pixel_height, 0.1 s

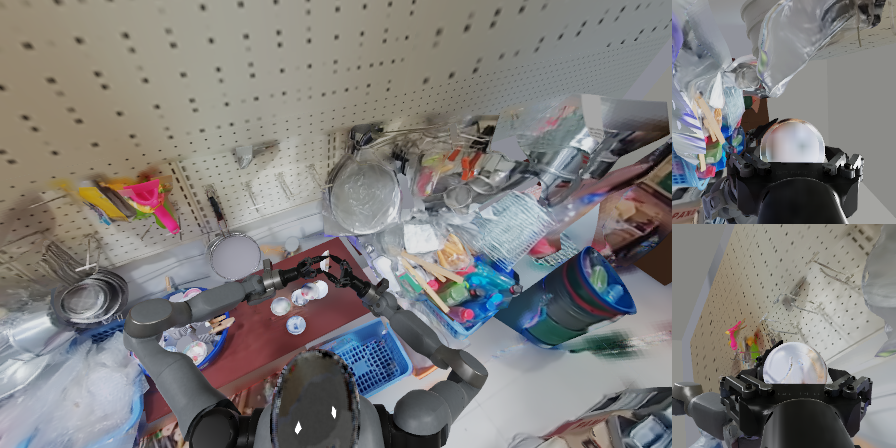R -20 916 619, -79 -52 32, 16 33 93, 102. L -7 919 624, 94 -16 31, -11 -98 -18, 91. Camera 1245, 1 75 66, 100 -2 0

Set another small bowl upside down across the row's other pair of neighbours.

R329268309499501494500 L322265313502501506484
